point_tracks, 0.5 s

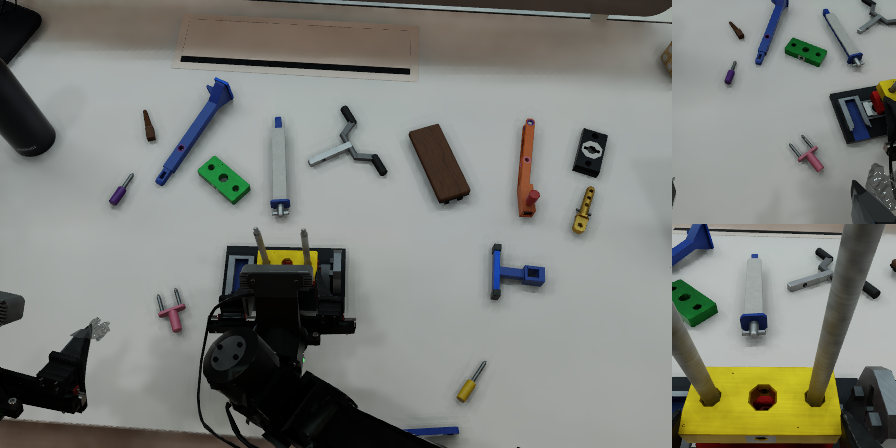R -62 67 739, 2 -68 74, 100 2 -1, 76. L -280 97 565, 18 -48 86, 97 20 -9, 86. Camera 765, 0 -42 -91
0: (277.3, 359.0, 0.651)
1: (247.9, 277.0, 0.740)
2: (324.7, 278.4, 0.739)
10: (-52.4, 421.6, 0.462)
11: (93.9, 337.9, 0.560)
12: (-9.7, 313.5, 0.570)

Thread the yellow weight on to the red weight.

0: (278.5, 361.4, 0.665)
1: (265.5, 280.3, 0.753)
2: (308.7, 281.2, 0.752)
10: (-52.4, 421.8, 0.462)
11: (94.3, 338.2, 0.560)
12: (-10.1, 313.6, 0.570)
